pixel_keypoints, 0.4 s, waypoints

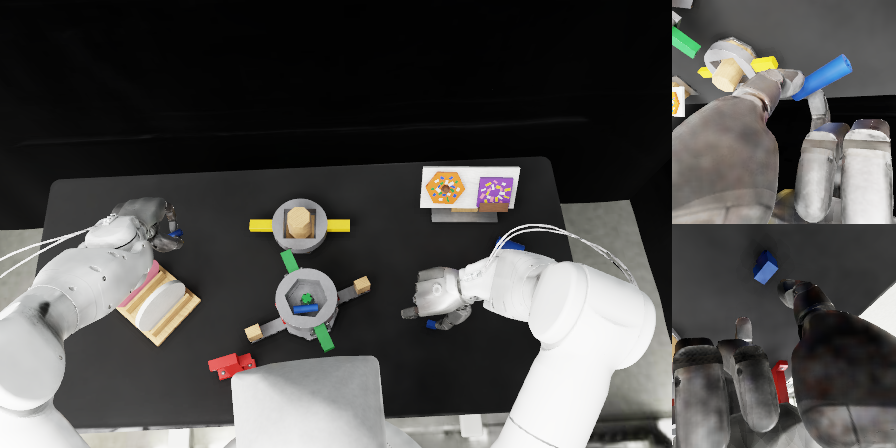R 187 191 1205, -1 41 91, 93 34 -14, 38, tips -58 -67 199, -53 -114 198, -30 -76 98, -10 -80 91, 9 -86 81. L -315 20 1161, 22 36 90, -44 -79 43, 10, tips -41 86 188, -42 104 189, -25 80 97, -5 82 92, 13 87 82. Camera 1240, -2 -41 -91

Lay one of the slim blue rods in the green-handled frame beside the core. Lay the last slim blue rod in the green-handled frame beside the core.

R607617503582635503613651502t500499500i500501500m500500500 L310480500340509498343521502i500500500
